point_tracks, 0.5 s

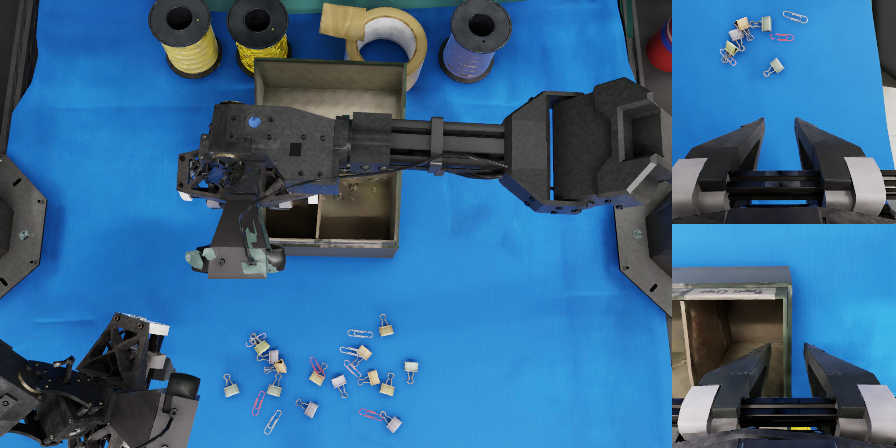R -95 -34 728, -2 22 97, -100 -2 -1, 26. L -187 184 656, 32 24 92, -25 95 -16, 26. Camera 781, 2 -23 -97
0: (244.9, 164.9, 0.611)
1: (276.8, 196.8, 0.728)
2: (239.0, 196.0, 0.727)
10: (89.6, 393.1, 0.546)
11: (159.5, 411.9, 0.653)
12: (172.0, 369.8, 0.660)

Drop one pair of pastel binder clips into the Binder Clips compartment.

0: (244.5, 162.6, 0.602)
1: (277.8, 196.2, 0.719)
2: (238.6, 195.3, 0.719)
10: (90.7, 394.4, 0.542)
11: (159.3, 412.3, 0.649)
12: (172.5, 371.0, 0.656)
